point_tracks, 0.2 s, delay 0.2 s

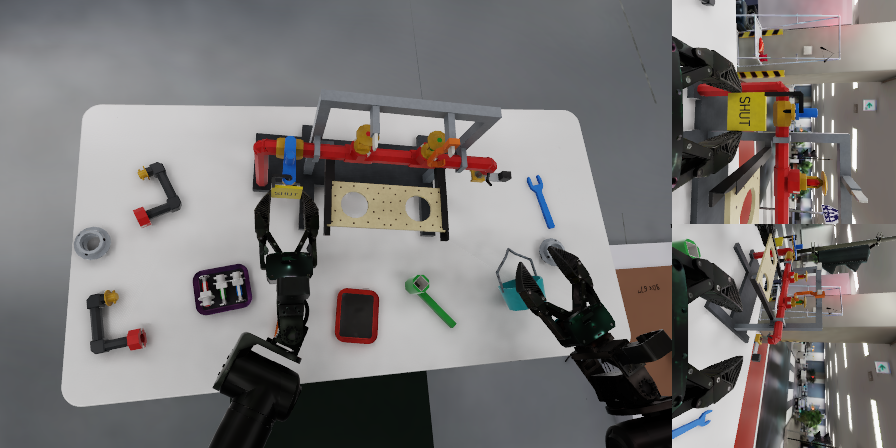R 359 56 747, -46 -85 26, 88 -40 25, 65. L -92 -57 758, -6 -96 26, 98 -2 17, 54. Camera 850, 16 -25 -95
0: (574.3, 314.8, 0.716)
1: (515.9, 264.9, 0.737)
2: (551.5, 245.2, 0.758)
10: (288.2, 257.3, 0.727)
11: (306.0, 193.1, 0.765)
12: (265.9, 193.2, 0.752)

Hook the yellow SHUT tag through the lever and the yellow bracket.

0: (571.8, 305.9, 0.708)
1: (503.2, 264.1, 0.745)
2: (540.1, 240.8, 0.773)
10: (288.8, 257.2, 0.727)
11: (309.8, 193.0, 0.766)
12: (263.3, 193.2, 0.751)
